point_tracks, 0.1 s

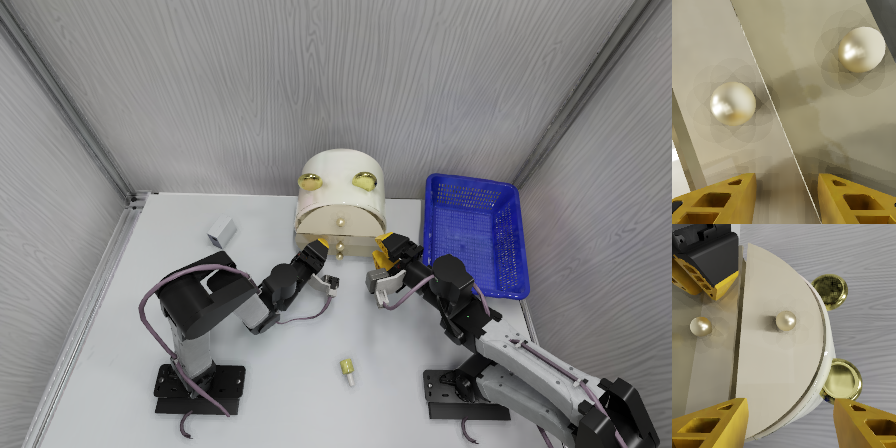R 95 54 791, -68 -52 51, 4 -73 -69, 43. L -40 57 921, 51 -64 57, -40 42 82, 31. Camera 930, 3 -51 -86
0: (423.0, 280.8, 0.729)
1: (377.4, 257.7, 0.812)
2: (380.9, 238.2, 0.769)
10: (293.7, 280.3, 0.852)
11: (317.0, 249.8, 0.942)
12: (324.2, 242.5, 0.900)

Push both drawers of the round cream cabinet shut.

0: (422.9, 280.8, 0.729)
1: (377.3, 257.8, 0.813)
2: (380.8, 238.1, 0.768)
10: (294.5, 272.8, 0.865)
11: (315.1, 242.2, 0.955)
12: (322.4, 234.8, 0.915)
